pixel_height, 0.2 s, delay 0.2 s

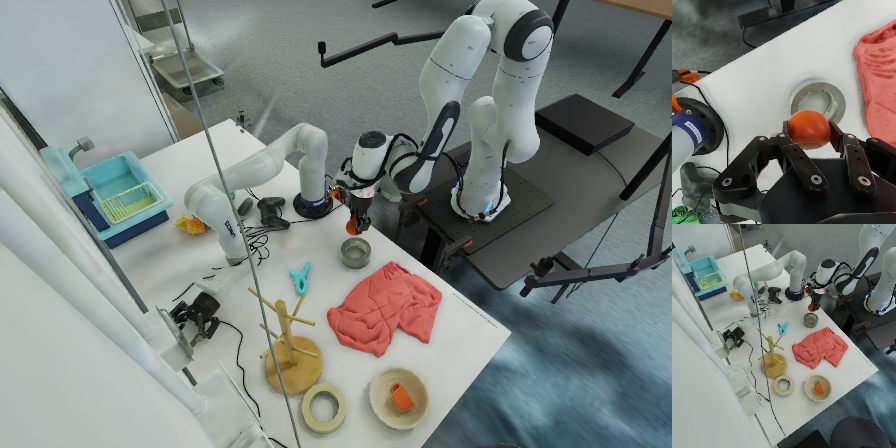R 66 913 781, -8 100 0, 30 2 -95, 52. Camera 1049, 0 76 65, 100 0 0

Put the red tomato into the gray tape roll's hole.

R356241089500491491460
